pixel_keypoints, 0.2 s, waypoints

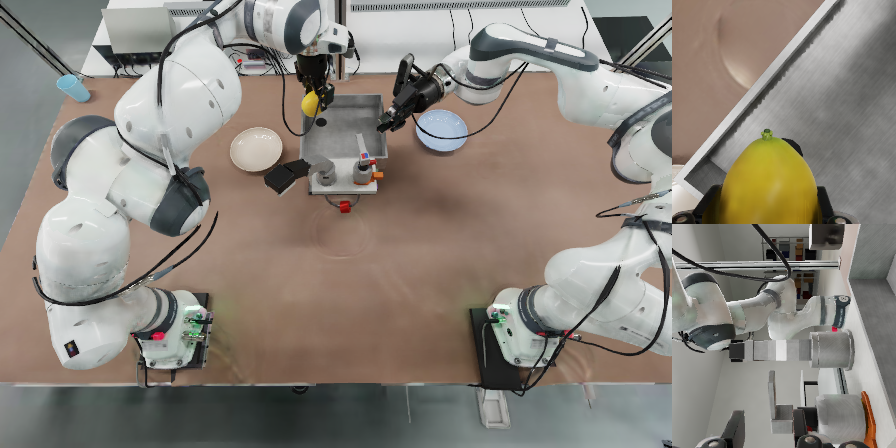R 122 -253 717, -75 62 -23, -2 33 95, 32. L -58 -359 828, 0 36 93, 66 70 -27, 59. Camera 937, -1 -35 -94

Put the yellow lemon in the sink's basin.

R580315500549339495546363505 L480272514488330519480319506
